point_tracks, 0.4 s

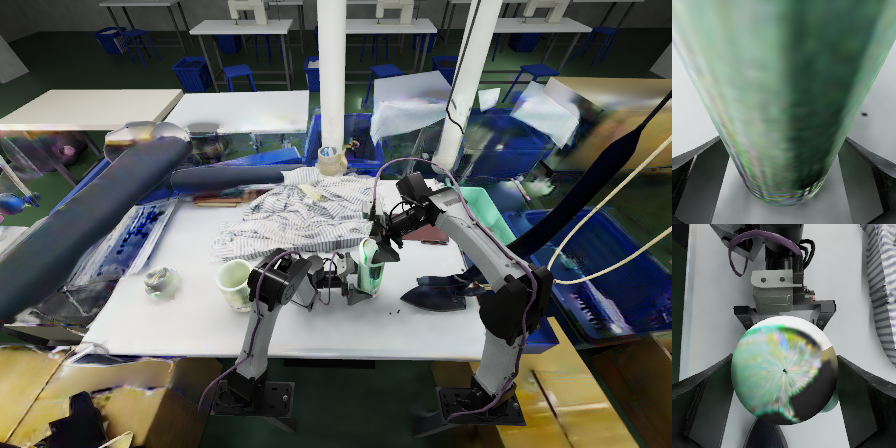R 104 69 764, -78 44 44, -3 -73 68, 78. L 105 198 907, 100 -4 4, 6 74 -67, 87. Camera 853, -1 -66 -75
0: (411.2, 230.2, 0.711)
1: (375.0, 262.8, 0.731)
2: (370.9, 235.3, 0.798)
10: (331.5, 284.8, 0.902)
11: (369.4, 297.7, 0.871)
12: (365.1, 269.4, 0.943)

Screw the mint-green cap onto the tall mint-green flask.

0: (411.5, 234.7, 0.717)
1: (375.5, 261.1, 0.755)
2: (373.4, 245.0, 0.794)
10: (331.4, 284.8, 0.902)
11: (368.4, 290.8, 0.887)
12: (366.0, 275.5, 0.926)
